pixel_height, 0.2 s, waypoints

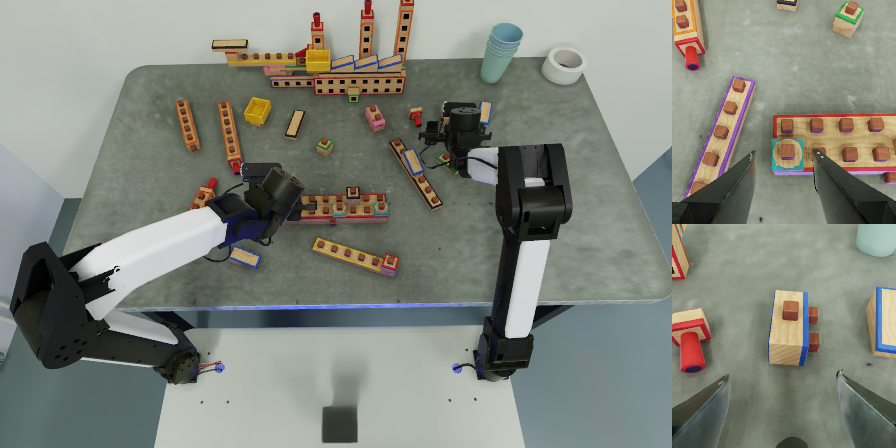R 282 777 704, 8 53 85, 100 -2 -8, 64. L -132 693 435, -3 73 69, 100 2 2, 35. Camera 823, -1 88 48, 100 1 0

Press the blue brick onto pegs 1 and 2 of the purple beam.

R450126043502505501499 L277200130500500500499
